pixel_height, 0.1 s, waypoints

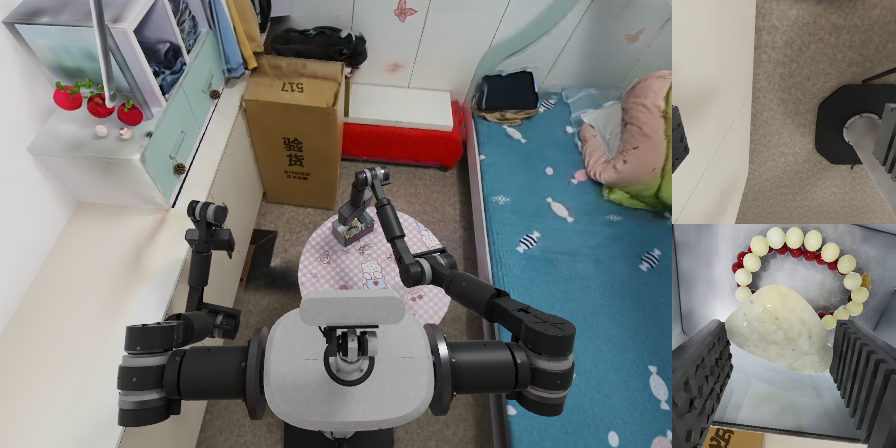R 76 1223 761, -3 100 7, -70 3 -71, 41. L -414 1202 601, -1 100 -3, 100 1 1, 80. Camera 1293, 1 85 52, 100 -1 0

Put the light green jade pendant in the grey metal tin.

R352225037499500500459 L218254092500500500500
